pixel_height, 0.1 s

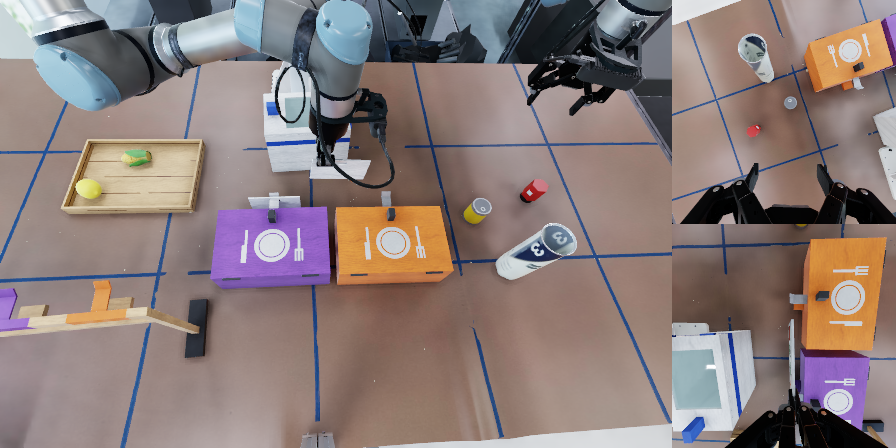R -4 563 422, -10 99 2, 9 3 -100, 4. L 487 477 518, 0 100 0, -96 0 29, 87. Camera 793, 4 90 43, 100 -5 0

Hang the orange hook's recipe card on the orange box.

R341142233498502496497 L549108316500500500501
